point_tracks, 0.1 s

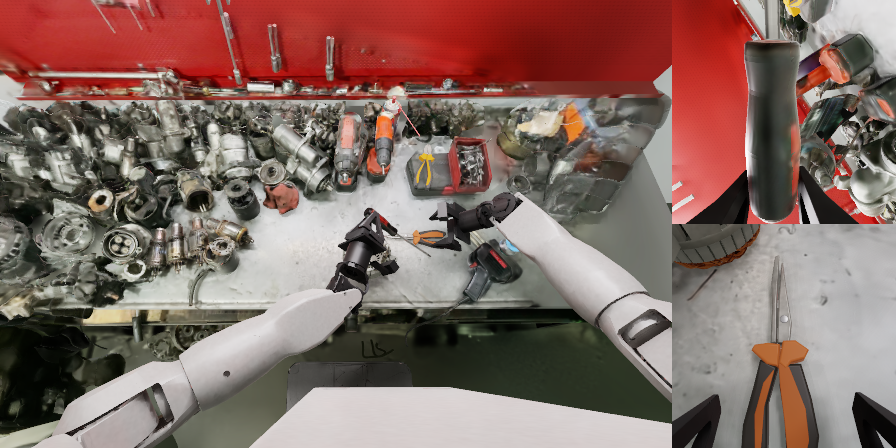R 283 22 954, -65 28 71, 9 -90 43, 82. L 87 -13 805, 34 -77 54, -56 29 77, 29. Base. Head 0 66. Camera 934, 0 -40 -92
0: (473.6, 219.9, 0.869)
1: (435.0, 248.2, 0.933)
2: (433.6, 216.0, 0.976)
10: (356.9, 259.6, 0.741)
11: (365.4, 221.5, 0.824)
12: (378.4, 215.3, 0.786)
base: (0.000, 0.000, 0.000)
head: (0.000, 1.159)

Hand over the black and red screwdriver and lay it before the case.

0: (476.5, 213.8, 0.830)
1: (435.2, 242.7, 0.890)
2: (434.4, 213.4, 0.935)
10: (356.8, 259.4, 0.740)
11: (367.4, 220.3, 0.818)
12: (376.3, 216.2, 0.792)
